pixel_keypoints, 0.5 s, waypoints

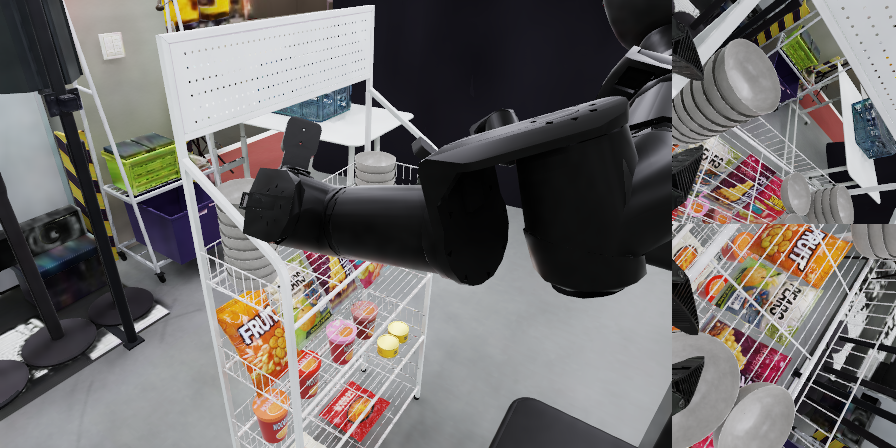R 146 -25 1202, -71 52 47, 2 -65 76, 33. L -108 -28 829, -19 -4 98, 95 25 20, 60. Camera 643, 0 -87 -50

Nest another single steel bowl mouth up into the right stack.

R592459514556500524555493503 L445477500462485501417467499
